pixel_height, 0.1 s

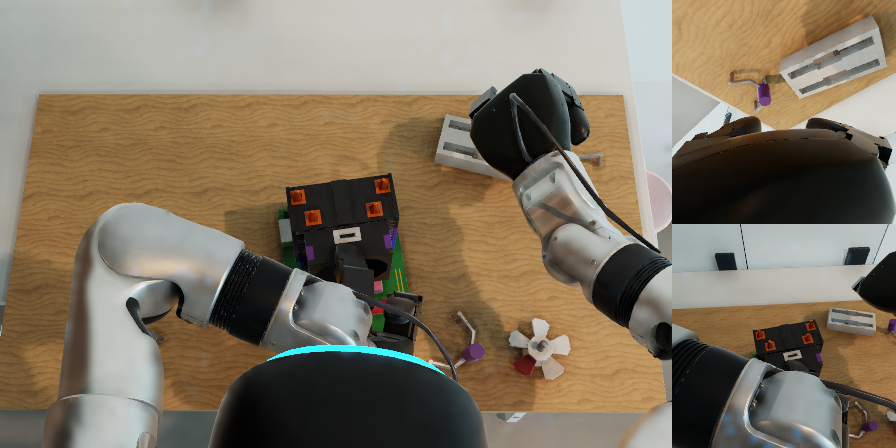R 190 743 399, 37 88 30, -69 4 73, 35, tips -31 63 136, -31 105 128, -56 40 57. L 11 714 269, 11 2 99, 1 100 -2, 2, tips -2 79 127, 2 87 130, 43 42 57. Camera 859, -1 92 38, 100 1 0

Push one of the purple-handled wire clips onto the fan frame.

R551148094500506487496t500499500i500500500m500500500 L354253144500500500498t500500500i500500500
